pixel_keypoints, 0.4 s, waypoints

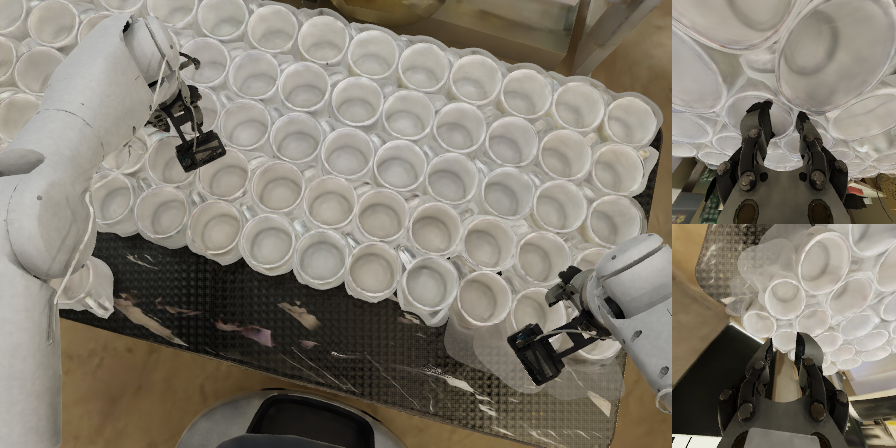R 320 112 933, 0 19 98, -53 -83 16, 30. L -257 -168 1114, 1 18 98, -88 46 -8, 30. Camera 1144, 0 -19 -98

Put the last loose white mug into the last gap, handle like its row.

R767611500745648500722597500 L310291440315348446347325447
